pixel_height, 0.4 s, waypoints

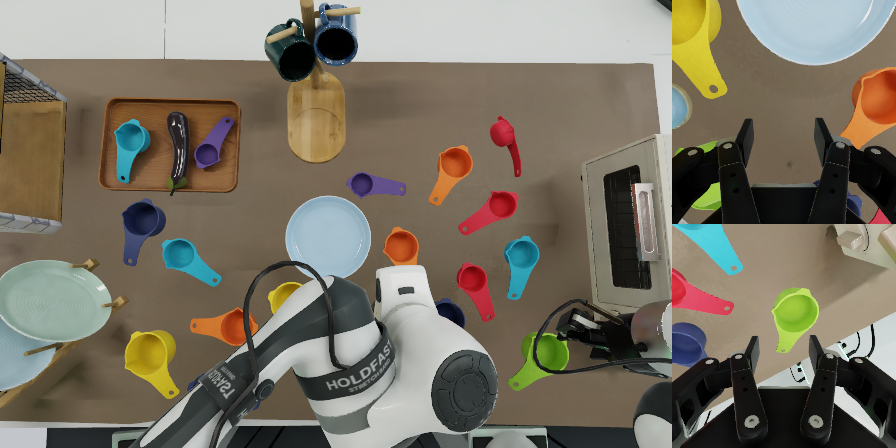R 409 590 -135, 3 97 -24, 84 -16 -52, 54. L 70 647 -70, -12 99 11, 66 0 75, 55. Camera 753, 0 99 11, 100 0 0

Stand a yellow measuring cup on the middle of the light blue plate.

R546377109498523498499 L349318115498466501499
